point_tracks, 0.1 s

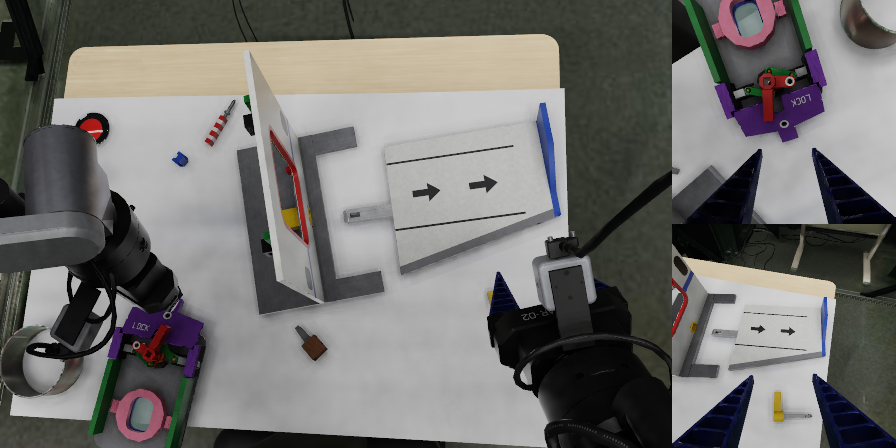R 204 51 638, -8 -57 82, 97 -25 -8, 60. L -244 100 813, 1 48 88, -85 -45 25, 51. Camera 856, -13 -21 -97
0: (575.5, 357.0, 0.540)
1: (492.2, 281.1, 0.641)
2: (567.4, 263.0, 0.635)
10: (126.9, 260.1, 0.708)
11: (134.1, 285.6, 0.822)
12: (175.4, 311.3, 0.804)

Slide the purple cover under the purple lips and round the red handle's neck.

0: (575.8, 357.1, 0.540)
1: (492.2, 281.2, 0.641)
2: (567.7, 263.0, 0.635)
10: (126.9, 243.3, 0.711)
11: (134.6, 281.3, 0.819)
12: (177.3, 294.8, 0.806)
